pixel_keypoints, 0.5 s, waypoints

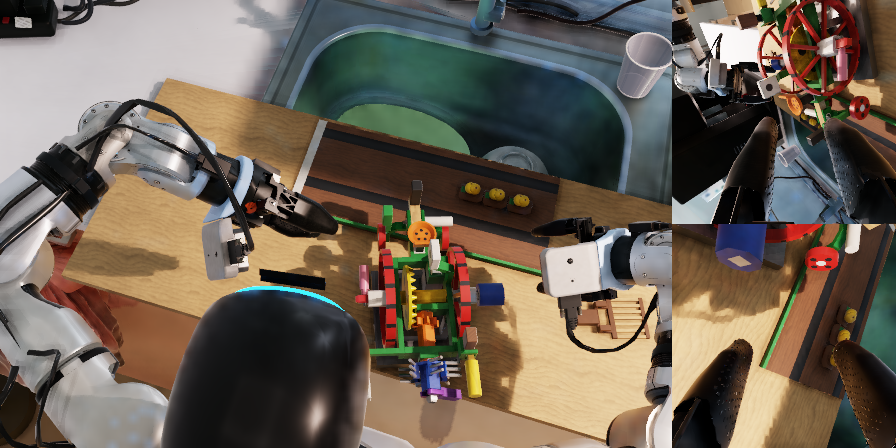R 237 40 839, -54 4 84, -14 -99 -4, 55. L -19 3 753, 82 39 43, -50 10 86, 32. Camera 860, 0 -47 -88

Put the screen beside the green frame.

R823542497774655481762557527 L364359444443451472480432478
